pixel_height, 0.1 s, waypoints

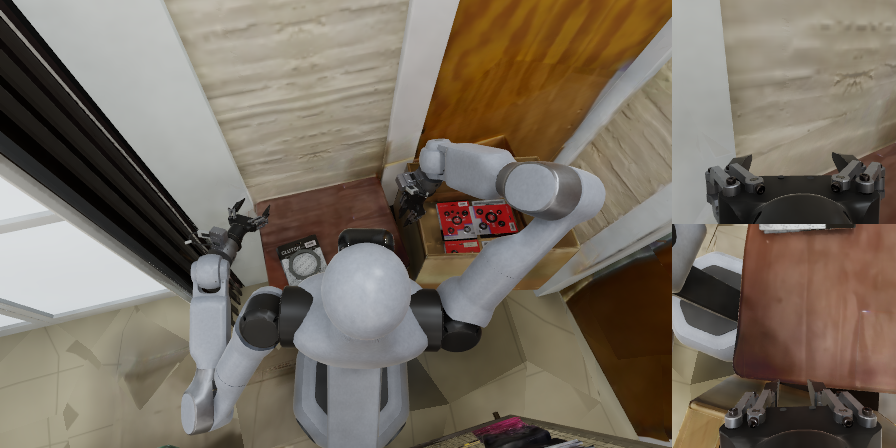R 198 1025 531, -18 98 -9, -35 2 94, 33. L -278 1010 597, 29 29 91, 96 -3 -29, 90. Camera 1165, -2 89 45, 100 2 0

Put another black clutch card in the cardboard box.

R392223134500499501501
